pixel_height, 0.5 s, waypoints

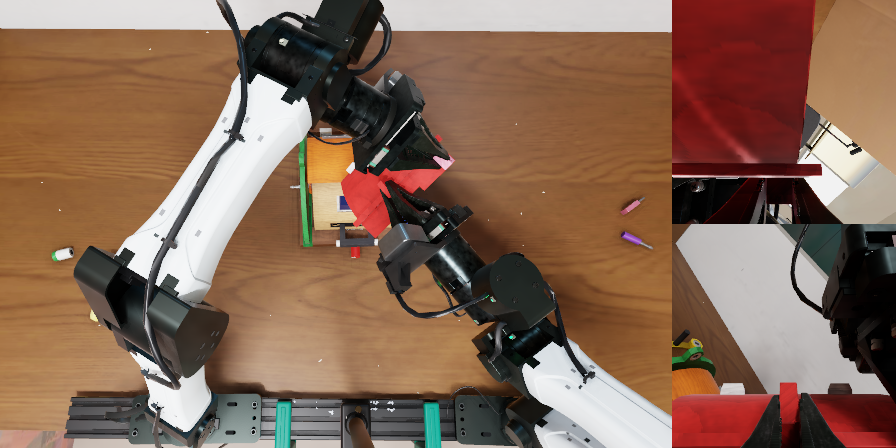R 70 531 224, -63 -7 77, 56 -74 39, 8. L 121 482 248, 83 52 -21, 55 -74 39, 12. Camera 786, 0 95 32, 100 0 0

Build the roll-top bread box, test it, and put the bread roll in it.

R390192254500499499492 L438156304500500500524
